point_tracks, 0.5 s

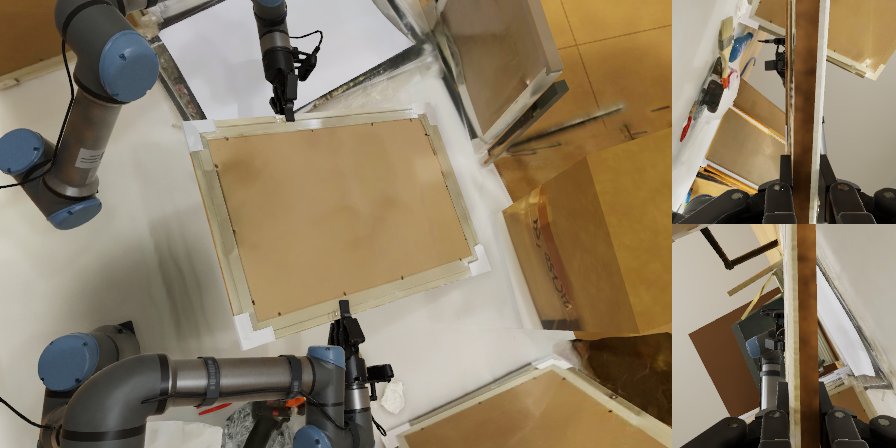R 13 182 1093, -10 -95 28, -44 30 85, 17. L -114 -249 1175, 18 95 -24, 44 -29 -85, 17. Camera 1315, 0 -19 -98
0: (347.6, 362.4, 1.059)
1: (345.7, 305.0, 1.077)
2: (338.2, 307.6, 1.109)
10: (280.2, 74.6, 1.203)
11: (290.9, 115.3, 1.159)
12: (285.4, 122.8, 1.190)

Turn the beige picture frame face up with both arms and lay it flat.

0: (324.7, 349.7, 0.994)
1: (325.5, 289.8, 1.024)
2: (320.1, 291.5, 1.039)
10: (277.6, 44.7, 1.146)
11: (284.5, 88.6, 1.107)
12: (279.9, 92.9, 1.123)
